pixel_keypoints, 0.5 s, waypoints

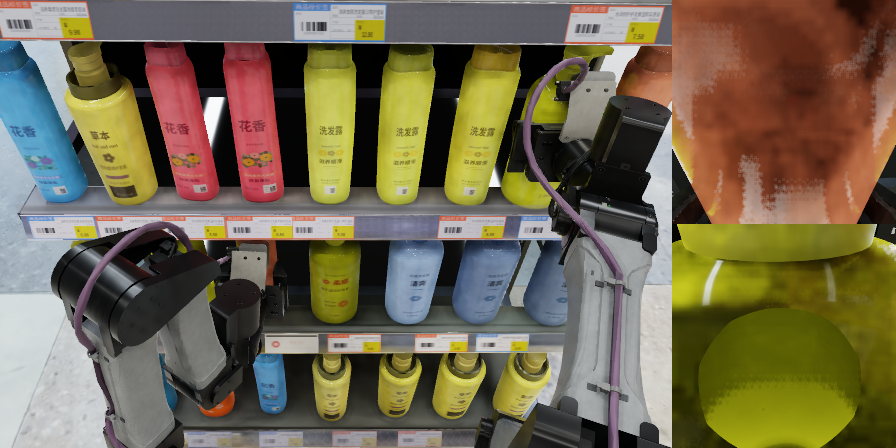R 285 -127 711, 0 -56 83, 100 0 0, 82. L -128 69 892, 6 -59 80, 100 5 -4, 59. Camera 810, 1 -69 -72

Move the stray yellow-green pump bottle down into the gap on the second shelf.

R751409478694333472742330470 L408667478420584485396588477
